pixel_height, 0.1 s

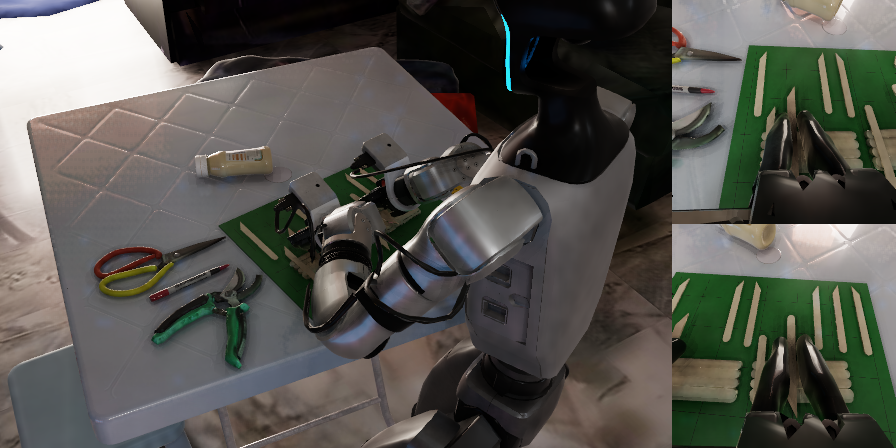R 49 720 904, -49 68 54, 75 2 66, 7. L -51 721 810, -48 68 55, 77 2 64, 8. Camera 746, 0 65 76, 100 0 0

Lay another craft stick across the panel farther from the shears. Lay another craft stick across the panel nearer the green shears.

R379213021500498501493 L319252021501502499492
